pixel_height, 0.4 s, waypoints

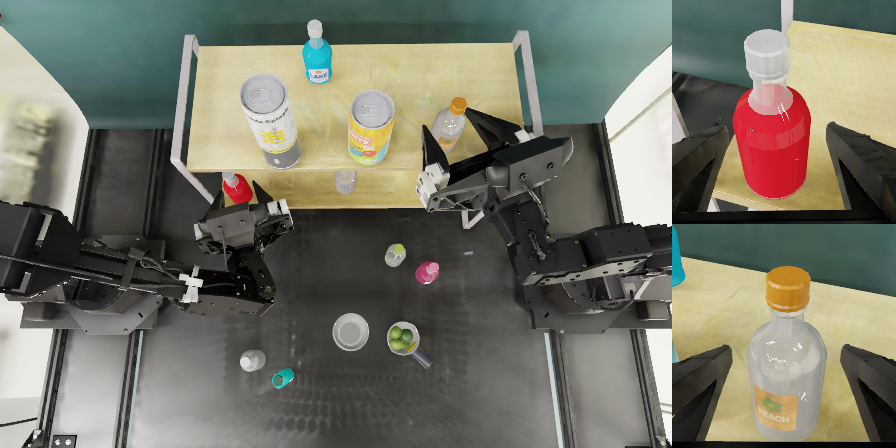R 143 498 275, -35 15 93, 94 0 35, 60. L -180 673 251, -28 27 92, 96 0 29, 52. Camera 894, -2 96 27, 100 2 0

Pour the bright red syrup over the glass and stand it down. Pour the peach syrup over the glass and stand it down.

R448124390501500498501 L238189217500496501498
